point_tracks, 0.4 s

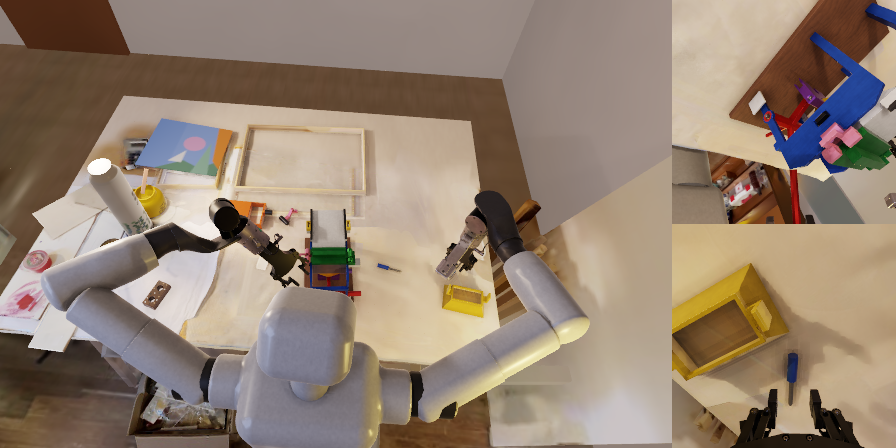R 369 122 1249, -2 56 82, -74 -56 36, 31. L -96 134 1057, 61 60 51, 65 -75 10, 31. Camera 1152, 3 -57 -82
0: (468.5, 243.2, 1.150)
1: (464.2, 268.9, 1.239)
2: (450.1, 259.0, 1.258)
10: (266.3, 249.2, 0.996)
11: (305.4, 268.3, 1.059)
12: (292.4, 283.3, 1.054)

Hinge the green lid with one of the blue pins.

0: (466.5, 246.8, 1.171)
1: (462.1, 272.5, 1.260)
2: (448.1, 262.4, 1.279)
